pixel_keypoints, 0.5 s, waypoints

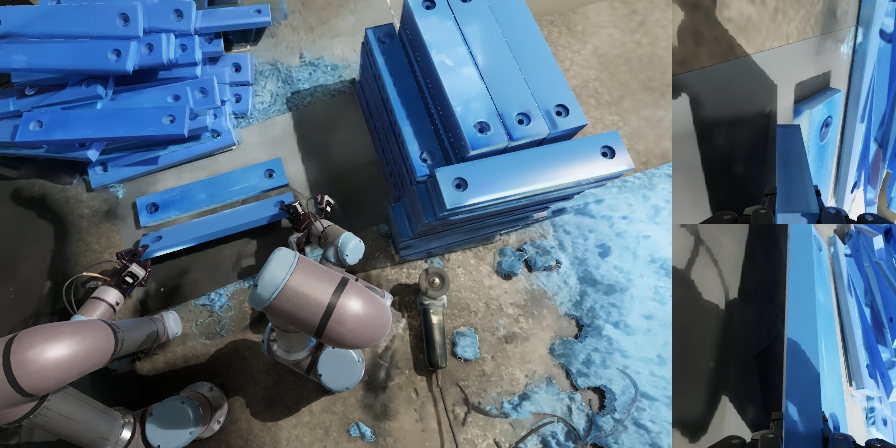R -156 -40 1254, -64 -36 68, -19 -79 -59, 26. L -570 83 1214, 19 -62 76, -18 -78 -59, 26. Camera 1265, 0 -29 -96

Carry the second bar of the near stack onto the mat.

R472504506450487499448479512 L290585507312538513315546500
